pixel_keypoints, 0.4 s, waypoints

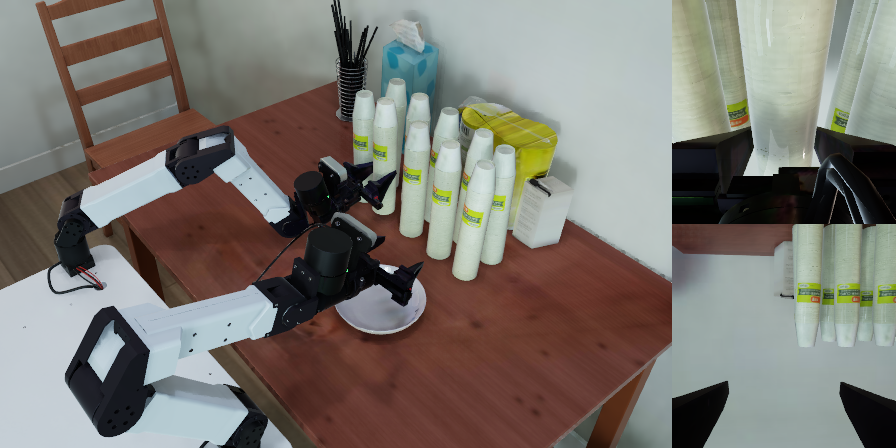R 99 48 1083, 71 -27 65, -68 -46 56, 80. L 106 -118 1491, 80 -54 25, -55 -51 66, 49. Camera 988, 0 -77 -64

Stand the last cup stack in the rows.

R509581500586569500539522500 L509467508546417503559433512
